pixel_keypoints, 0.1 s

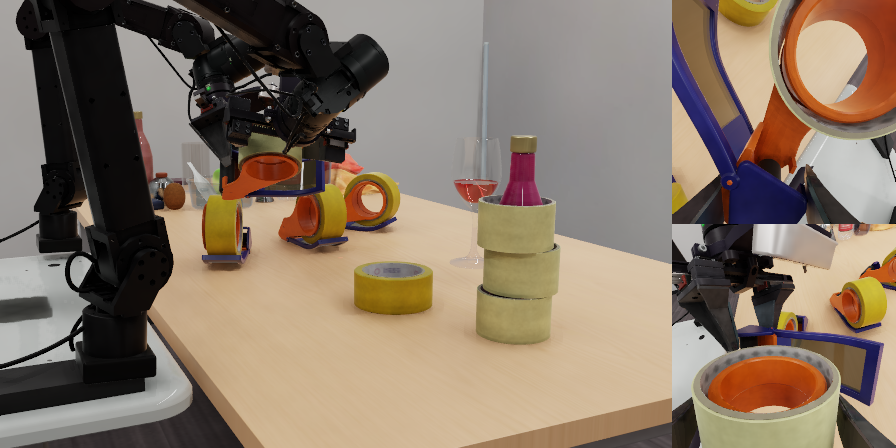R -85 -103 1027, -40 23 89, 92 14 37, 87. L -146 -83 1103, 27 84 -47, -33 -37 -87, 46. Camera 288, 0 -98 -18

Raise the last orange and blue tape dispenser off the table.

R467340507396376506474396507 L383318500396409518402418482
